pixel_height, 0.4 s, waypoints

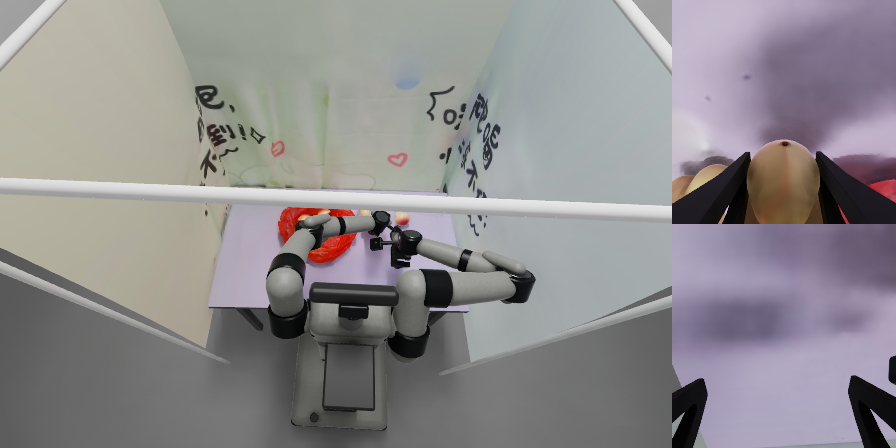R 236 1078 492, 1 100 1, 6 -1 100, 89. L 165 1175 662, -12 98 16, -54 7 -84, 41. Camera 1230, 0 86 51, 100 0 0

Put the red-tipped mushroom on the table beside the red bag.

L375232027501501498493
